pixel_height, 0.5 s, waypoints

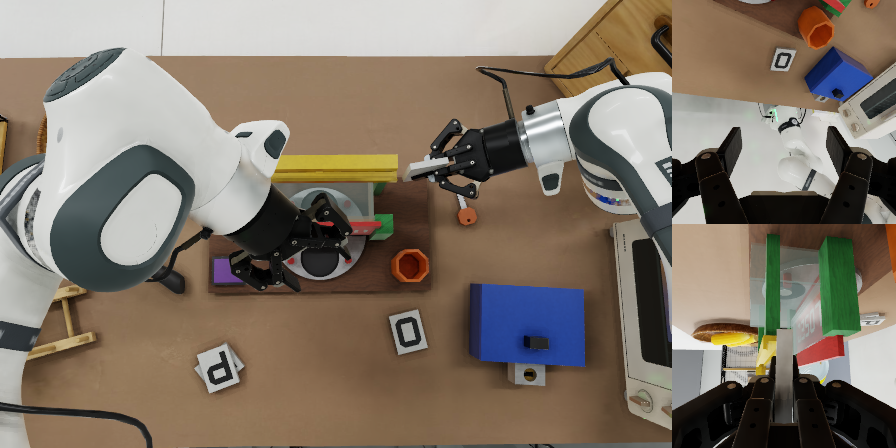R 130 695 177, -86 49 -16, 18 0 -98, 11. L -25 565 14, 48 78 -40, 83 -25 51, 77. Camera 870, -1 99 13, 100 1 0

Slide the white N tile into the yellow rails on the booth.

R412170175501502499489 L321270306500500500501
